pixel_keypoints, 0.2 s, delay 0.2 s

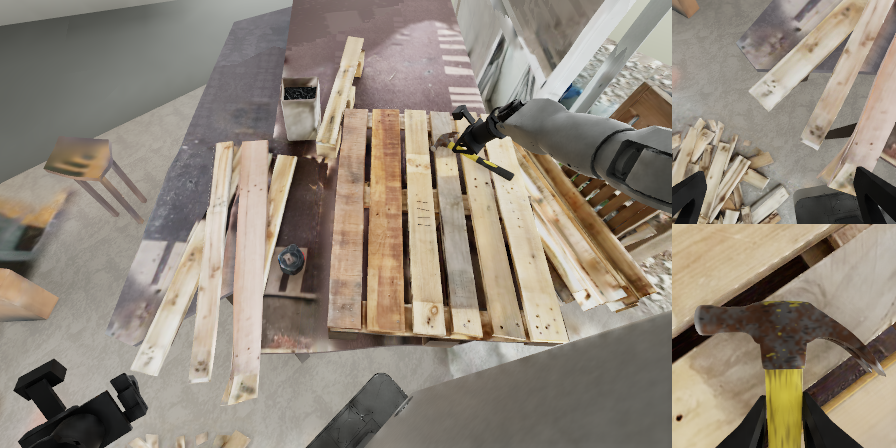R 385 -245 1054, -39 16 91, 63 -67 39, 23. L -365 277 520, -31 0 95, 84 -47 27, 90. Base. Head -42 60. Camera 912, 0 -50 -87

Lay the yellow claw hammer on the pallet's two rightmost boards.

R654360473622387481626382473 L235837500302733499234795501 B500500500
